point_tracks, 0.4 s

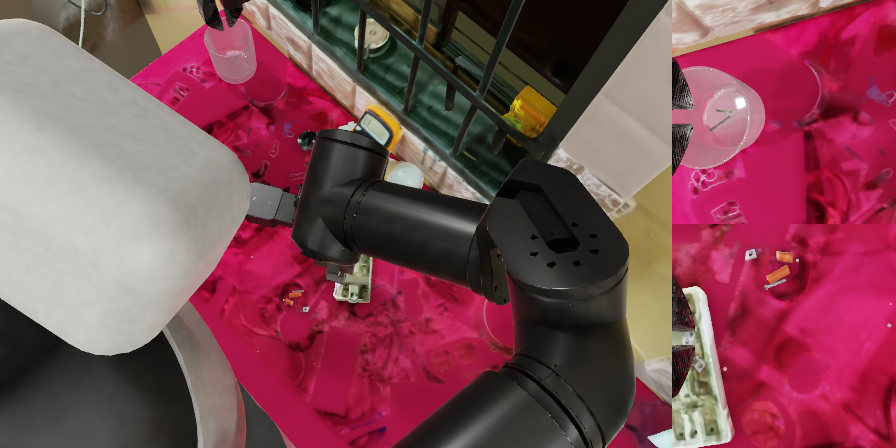R 8 69 924, 1 34 94, 27 -90 33, 8. L -189 -341 993, 0 35 94, -88 44 -17, 9. Camera 939, 0 -35 -94
0: (341.0, 244.0, 0.812)
1: (338.4, 276.1, 0.920)
2: (343.2, 259.4, 0.929)
10: (210.7, -30.4, 0.881)
11: (217.2, 26.6, 0.991)
12: (232.6, 20.1, 0.996)

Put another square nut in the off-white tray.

0: (345.3, 245.0, 0.822)
1: (343.6, 274.7, 0.931)
2: (345.9, 262.8, 0.938)
10: (210.7, -30.2, 0.881)
11: (217.1, 26.7, 0.991)
12: (232.4, 20.2, 0.996)
